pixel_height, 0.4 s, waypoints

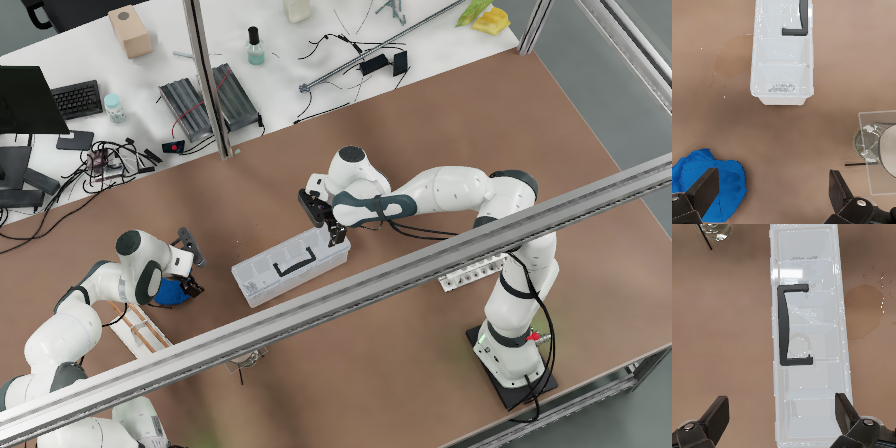R -36 2134 1213, -22 97 -13, -48 1 88, 88. L -396 2104 1052, 32 93 18, 50 0 -87, 88. Camera 2366, 0 86 50, 100 0 0

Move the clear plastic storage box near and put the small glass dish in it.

done
